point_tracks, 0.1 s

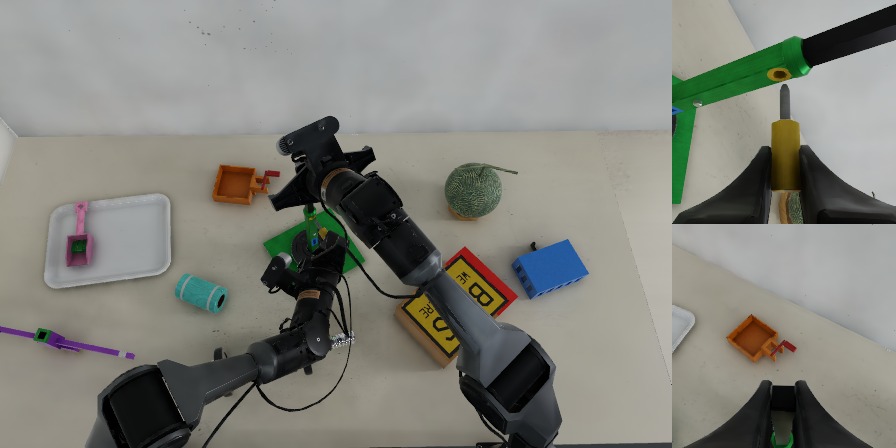R -46 -89 802, -39 -31 87, 86 -47 22, 12. L -12 32 932, 17 -67 72, 42 -61 -67, 14. Camera 1046, 0 -43 -90
0: (336.2, 185.6, 0.698)
1: (297.1, 170.9, 0.799)
2: (315.1, 161.8, 0.806)
10: (316.0, 292.8, 0.845)
11: (333.1, 235.8, 0.920)
12: (325.2, 247.1, 0.943)

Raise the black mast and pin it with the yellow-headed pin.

0: (336.1, 185.6, 0.698)
1: (300.5, 169.2, 0.800)
2: (311.8, 163.5, 0.804)
10: (315.2, 292.3, 0.847)
11: (330.4, 237.8, 0.927)
12: (325.9, 244.3, 0.940)
